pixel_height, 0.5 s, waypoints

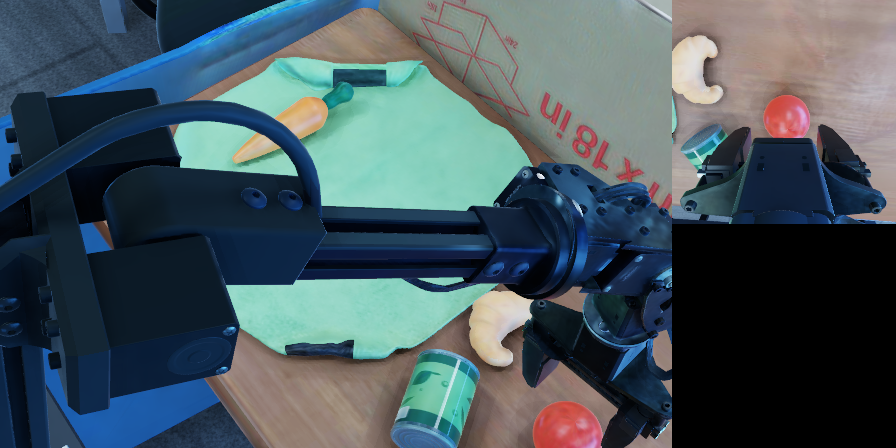R 151 516 249, 1 100 0, 68 -1 -73, 50. Camera 590, 0 80 59, 100 0 0

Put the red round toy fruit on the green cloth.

R569437024500500501501
